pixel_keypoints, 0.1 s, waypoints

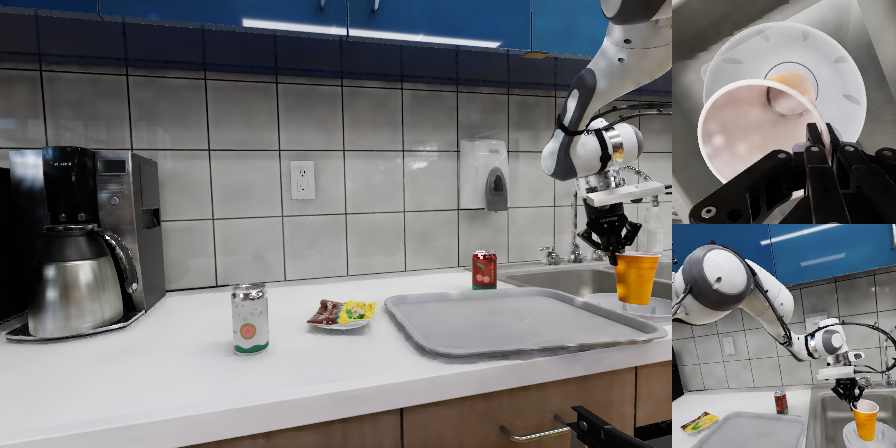R 688 89 804, 21 98 -2, -95 21 24, 7. Camera 234, -3 -100 -6

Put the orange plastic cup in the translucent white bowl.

R768508517783576520774578517
